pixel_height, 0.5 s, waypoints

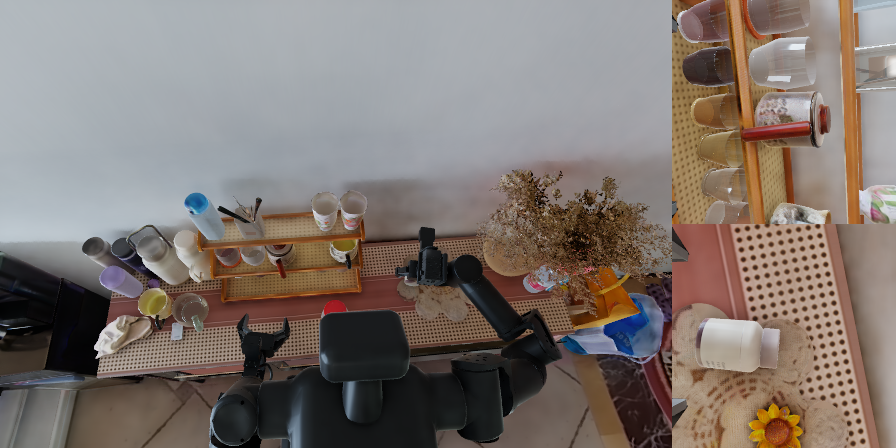R 275 1160 381, -1 99 16, 99 3 -12, 94. L -191 1081 237, 8 29 95, 100 2 -9, 107. Camera 1490, 1 90 44, 100 -1 0

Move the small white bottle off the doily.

R417270326489510498494
